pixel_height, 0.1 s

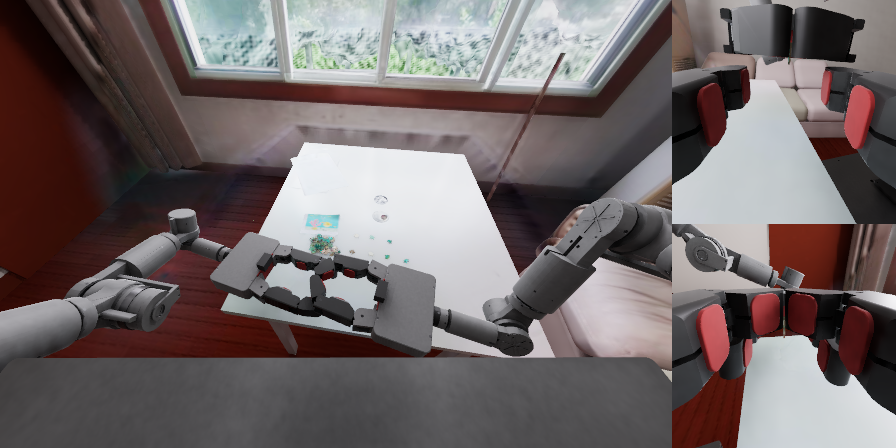R -61 504 280, -94 0 34, 34 0 94, 2. L -28 552 270, 94 0 -34, -34 0 -94, 97. Base. Camera 665, 0 75 67, 100 0 0

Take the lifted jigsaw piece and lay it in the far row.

R310276162500500500498 L315285115501499501509 B500500500
